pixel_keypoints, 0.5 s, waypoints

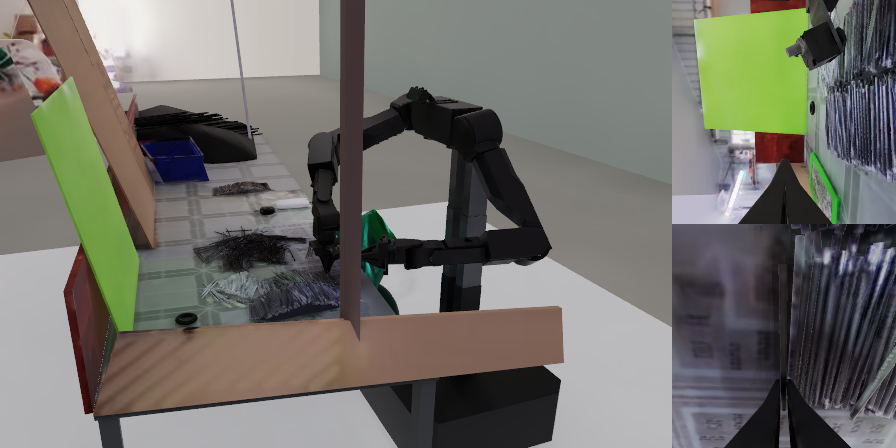R -29 142 1869, -1 94 34, -94 11 -33, 5. L 56 89 1672, -100 3 3, 4 93 35, 0. Camera 795, 0 -94 -34

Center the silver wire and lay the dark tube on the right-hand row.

R491516500494568499489570501 L562545501520551500519542500
